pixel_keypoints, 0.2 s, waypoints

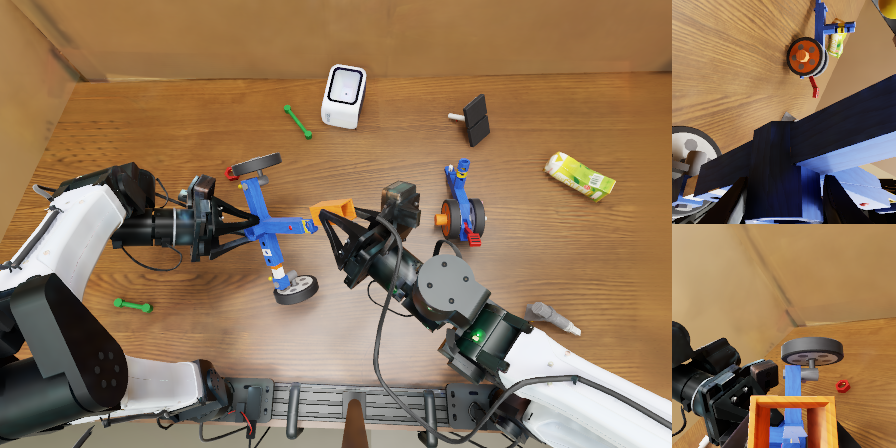R -3 -13 502, -71 -63 32, 63 -37 68, 27. L -145 7 614, 90 2 44, 34 -67 -66, 33. Camera 748, -5 -38 -92

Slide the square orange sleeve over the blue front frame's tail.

R568578518496497540509487511 L335500503415494517411513492
